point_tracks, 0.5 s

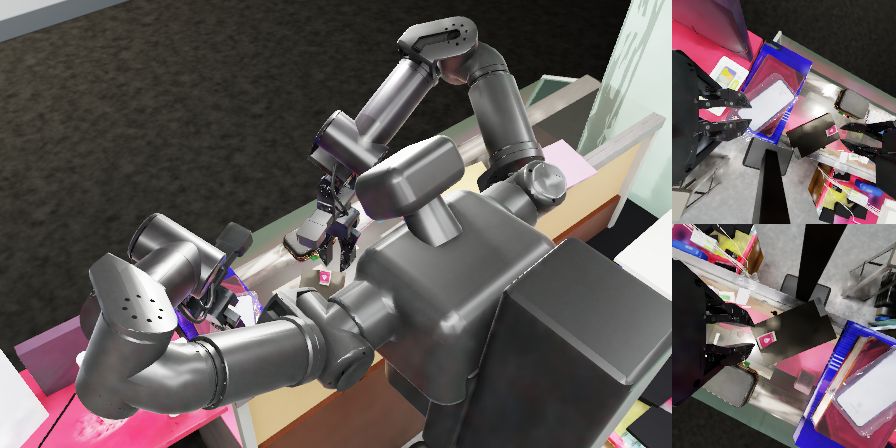R 1 86 1416, -1 70 71, -87 -35 34, 31. L -202 201 1213, 12 50 86, 86 37 -34, 21. Camera 1153, 0 -67 -74
0: (336.9, 224.6, 1.330)
1: (346.4, 266.5, 1.407)
2: (326.3, 258.0, 1.424)
10: (212.6, 303.9, 1.110)
11: (239.1, 333.3, 1.206)
12: (221.8, 324.1, 1.220)

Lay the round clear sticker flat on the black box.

0: (346.3, 214.9, 1.345)
1: (353.7, 257.2, 1.422)
2: (337.3, 245.0, 1.446)
10: (212.7, 303.8, 1.110)
11: (239.2, 333.3, 1.206)
12: (221.8, 324.0, 1.220)
